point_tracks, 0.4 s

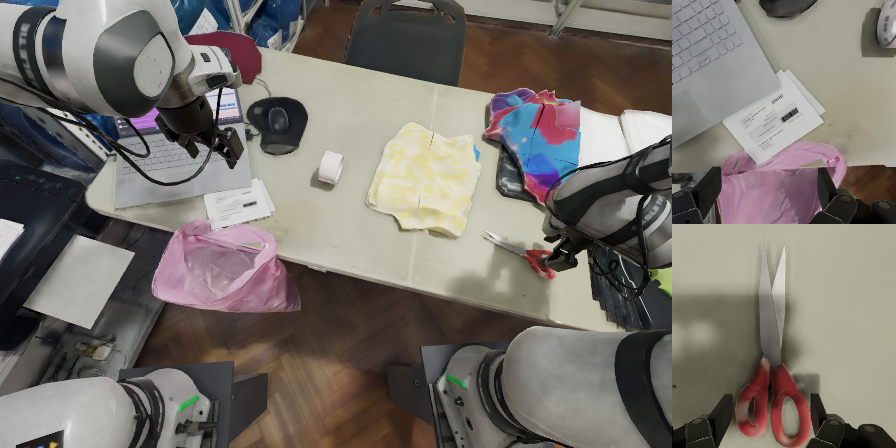R 515 68 722, -4 42 91, 49 -78 38, 68. L -247 -130 599, -4 41 91, 96 28 -9, 81. Camera 717, 3 -41 -91
0: (585.5, 232.4, 0.613)
1: (542.0, 266.7, 0.705)
2: (550.0, 237.3, 0.738)
10: (189.8, 116.1, 0.490)
11: (237.2, 166.5, 0.595)
12: (191.8, 153.5, 0.603)

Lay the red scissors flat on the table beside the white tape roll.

0: (573.1, 235.2, 0.634)
1: (532.5, 267.6, 0.728)
2: (541.2, 239.0, 0.760)
10: (189.9, 116.1, 0.490)
11: (237.1, 166.4, 0.595)
12: (192.1, 153.6, 0.603)
